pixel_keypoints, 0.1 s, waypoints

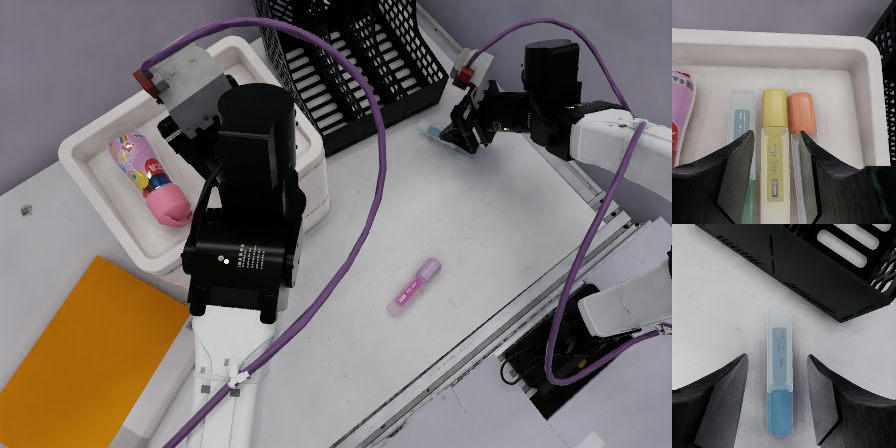R 202 -179 768, -71 -22 67, 47 -85 22, 46. L -146 -116 516, -54 -64 55, 79 -61 8, 37. Camera 753, -1 -27 -96

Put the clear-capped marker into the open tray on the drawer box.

R672366533601382530617336530 L420436442389309425345357424
